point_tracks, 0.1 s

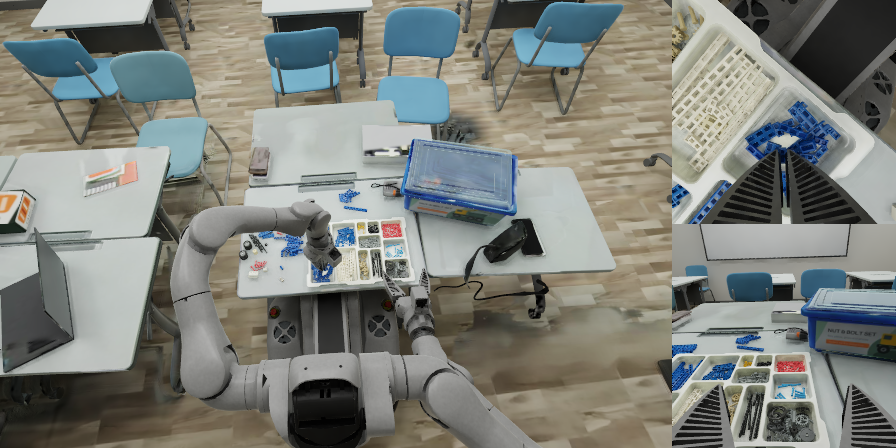R 219 158 1205, -6 -59 80, 100 -6 4, 119. L -50 155 1363, 3 53 84, -73 59 -35, 5. Camera 1271, -3 -53 -85
0: (412.4, 301.2, 1.109)
1: (382.5, 274.4, 1.202)
2: (425.1, 271.6, 1.207)
10: (320.0, 251.0, 1.262)
11: (319.8, 268.7, 1.359)
12: (324.8, 264.4, 1.367)

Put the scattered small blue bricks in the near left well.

10: (319.8, 250.6, 1.262)
11: (318.2, 269.6, 1.357)
12: (326.1, 262.9, 1.370)
